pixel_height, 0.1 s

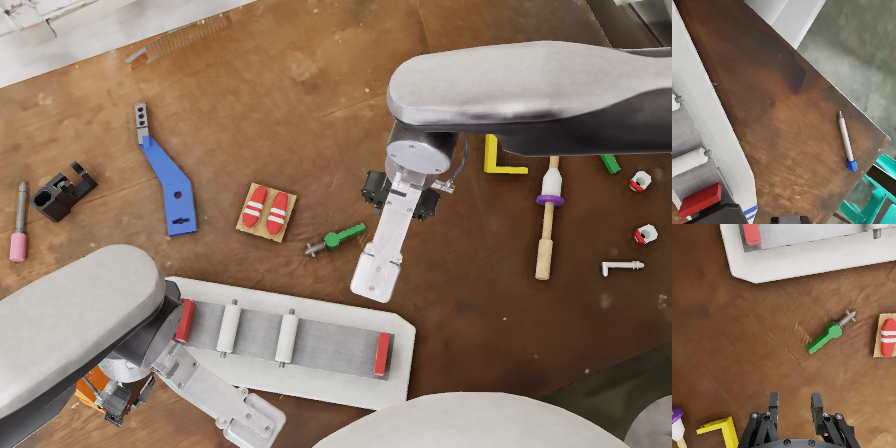R 72 827 262, -5 100 -2, -94 -4 32, 31. L -216 793 44, -18 97 -19, -46 -25 -85, 20. Camera 979, 0 96 28, 100 0 0

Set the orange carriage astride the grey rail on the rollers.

R395209152500500500501 L152378210491494489480
